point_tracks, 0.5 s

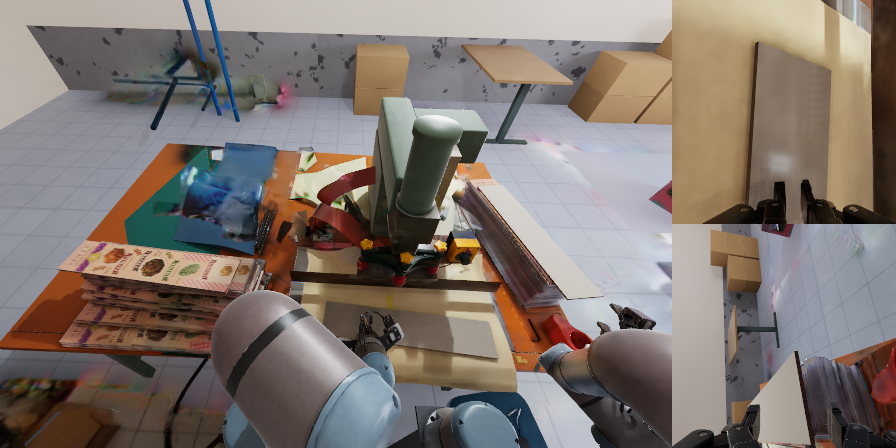R 713 242 724, 32 -37 87, -15 89 44, 57. L 90 333 874, 3 6 100, 7 -100 6, 15. Camera 920, 2 -68 -73
0: (637.8, 352.4, 0.620)
1: (618.0, 305.5, 0.708)
2: (600.8, 327.4, 0.741)
10: (367.8, 343.9, 0.754)
11: (364.8, 324.1, 0.875)
12: (364.1, 335.5, 0.873)

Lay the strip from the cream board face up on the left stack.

0: (637.8, 352.4, 0.620)
1: (618.2, 305.5, 0.707)
2: (600.8, 327.5, 0.741)
10: (362.2, 330.8, 0.781)
11: (360.7, 315.7, 0.901)
12: (360.1, 322.3, 0.900)
